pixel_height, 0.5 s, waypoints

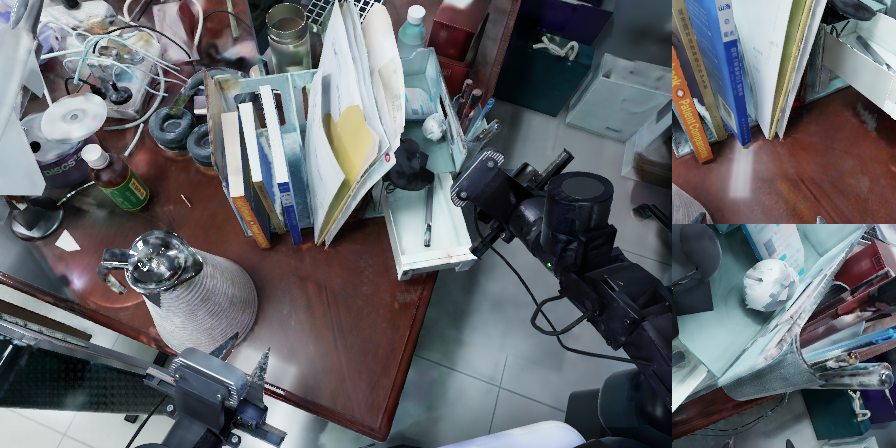R 212 576 313, -24 51 83, 59 -60 54, 18. L -108 578 80, 37 32 87, 92 2 -40, 41. Camera 779, 0 92 39, 100 0 0

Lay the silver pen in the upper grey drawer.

R505156219520542597499 L248350201500500500501
